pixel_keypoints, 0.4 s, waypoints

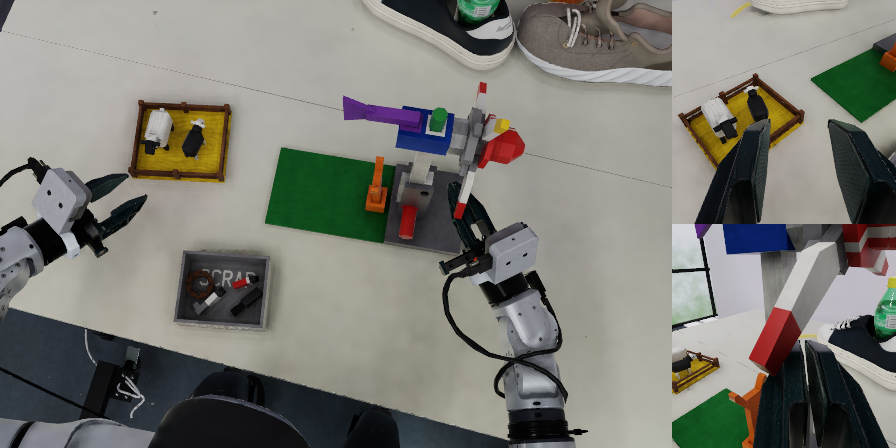R 137 -37 804, -43 -89 11, 90 -42 14, 3. L -251 -41 856, 67 -52 52, 70 68 -22, 33. Camera 947, 0 -29 -96

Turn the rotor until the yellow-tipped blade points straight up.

R668606485613466485627456484 L207529500310474499280426501
